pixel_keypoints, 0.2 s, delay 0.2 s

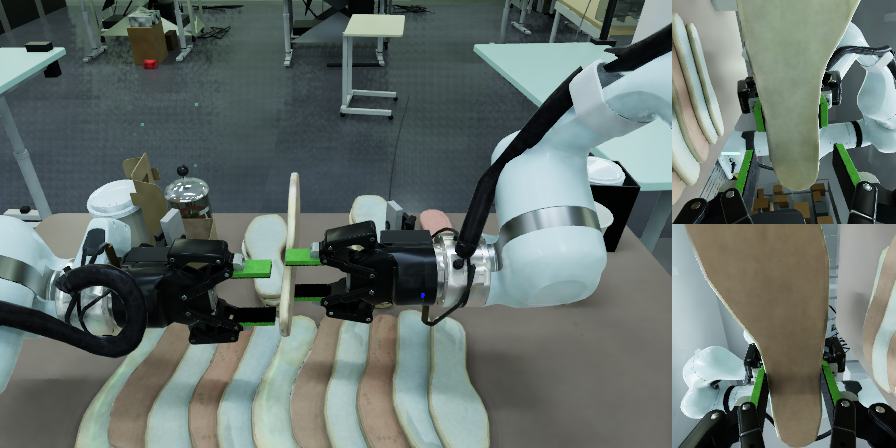R -48 61 580, -100 1 -1, 0 83 56, 51. L -77 79 555, 100 -1 1, 0 -81 -59, 70. Camera 562, 0 -83 -56

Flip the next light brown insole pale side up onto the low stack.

R560575499460561519460592481 L344610500447581523451630480
